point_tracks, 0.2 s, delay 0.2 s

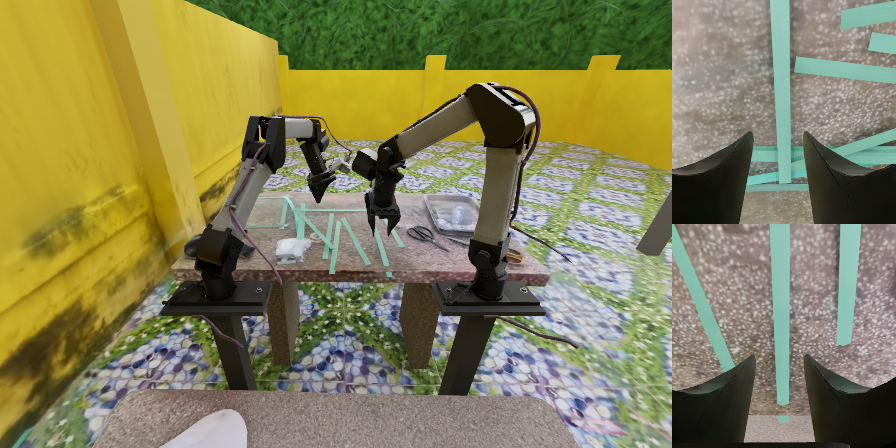R 133 20 839, 0 67 74, 100 -2 2, 42. L -62 -100 1034, 34 82 46, 7 47 -88, 43. Camera 469, 0 -88 -48
0: (385.9, 201.5, 0.750)
1: (370.3, 231.0, 0.839)
2: (390.8, 230.5, 0.840)
10: (306.7, 167.3, 0.979)
11: (319.4, 200.3, 1.007)
12: (319.2, 193.8, 1.062)

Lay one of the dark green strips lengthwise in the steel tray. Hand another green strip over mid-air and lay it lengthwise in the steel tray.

0: (385.9, 201.4, 0.750)
1: (370.3, 231.0, 0.839)
2: (390.9, 230.5, 0.840)
10: (306.6, 167.9, 0.979)
11: (319.2, 200.9, 1.007)
12: (319.0, 194.5, 1.061)
